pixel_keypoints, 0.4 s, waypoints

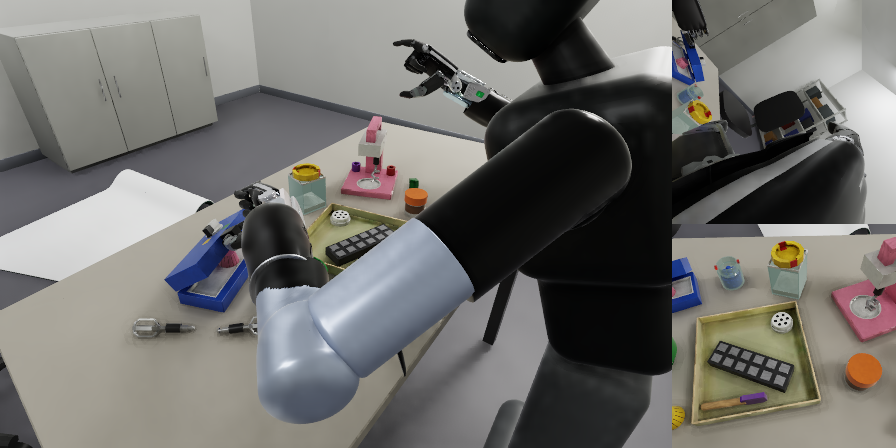R 144 -351 896, -91 14 -40, -11 -99 -9, 98, tips 3 -18 144, -8 95 134, -10 40 76, -28 43 76, -45 48 72. L -173 15 677, -78 35 52, 29 -54 79, 19, tips -21 24 138, -11 61 125, 0 49 79, 16 48 69, 34 54 70. Camera 496, 0 -83 -56

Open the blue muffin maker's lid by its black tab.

L416436487378480490367496496i500500500
